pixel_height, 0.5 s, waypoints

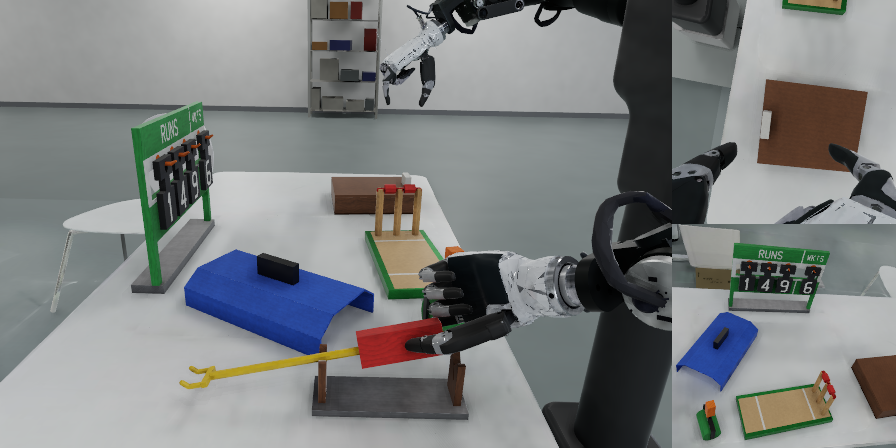R 150 130 1098, -1 97 -23, -98 -5 -18, 66, tips 0 88 197, 0 179 206, -11 117 143, -31 122 144, -48 130 145. L 81 298 439, -80 59 -10, 7 27 96, 20, tips 26 108 197, 28 159 206, 31 119 145, 49 121 142, 66 128 140. Camera 370, 1 36 93, 100 -1 0

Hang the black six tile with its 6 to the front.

R405101240500500500506t500501500r500500500 L411358055500500500480t500499500i500499500l500500500
